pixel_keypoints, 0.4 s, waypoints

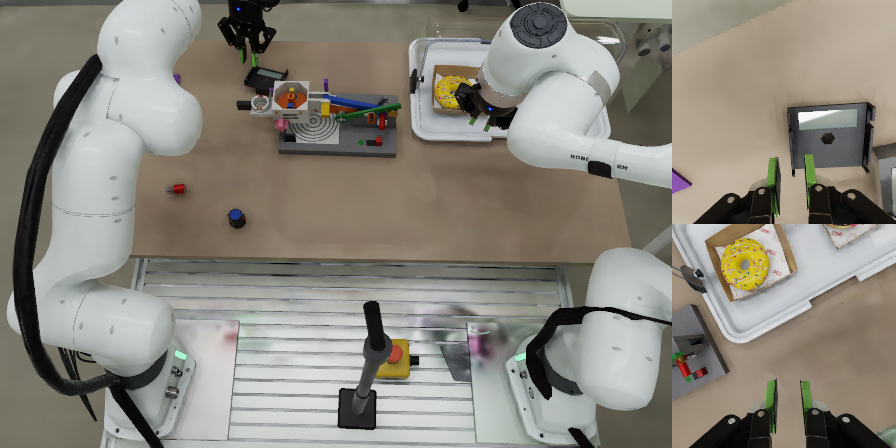R 281 -199 1024, 6 17 98, 88 46 -13, 25. L -208 -396 1268, -7 62 78, 96 27 -12, 26. Camera 1051, 0 -42 -91

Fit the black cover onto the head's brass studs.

R659309500633338500656355500 L412207525422276524408271523
